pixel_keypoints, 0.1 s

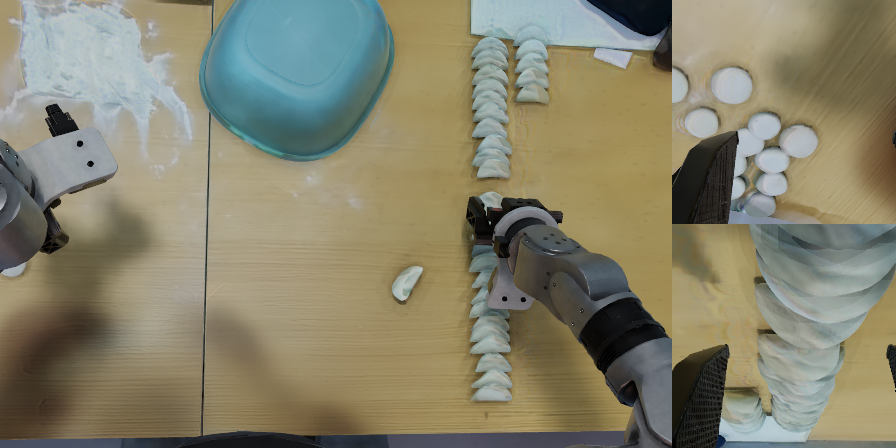R 187 -21 868, -7 -35 93, -100 -5 -9, 56. L -279 -9 742, -9 18 98, 51 85 -11, 56. Camera 865, 10 -17 -98

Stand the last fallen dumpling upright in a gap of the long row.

R676537447694489452624460457 L172445500233540500194434500
